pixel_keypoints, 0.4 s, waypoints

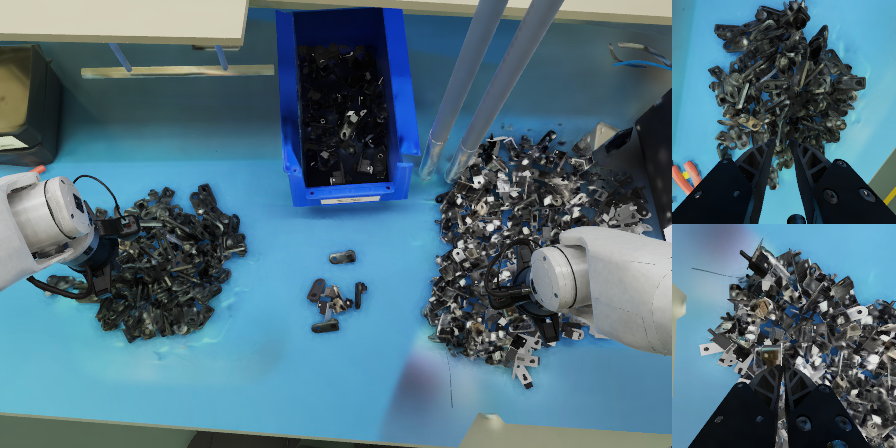R 302 126 892, 0 28 96, -19 -94 28, 2. L -361 60 888, 0 28 96, 35 90 -26, 18. Camera 974, 0 -29 -96

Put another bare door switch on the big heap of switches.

R708599518685635513678601518 L247527500282573499276537501
